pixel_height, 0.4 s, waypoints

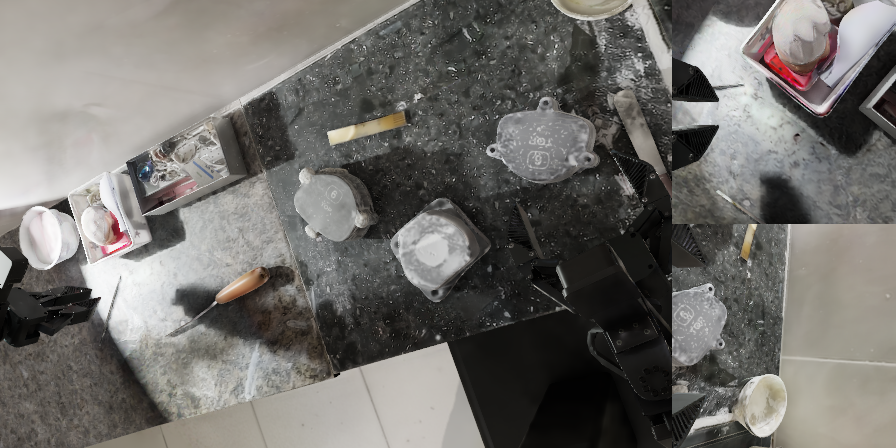R -85 686 3, -42 54 72, 87 2 49, 103. L -871 743 -218, 0 100 1, 87 0 -49, 21. Camera 851, -46 89 -8, 89 46 0

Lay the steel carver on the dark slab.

L079311096499491500500
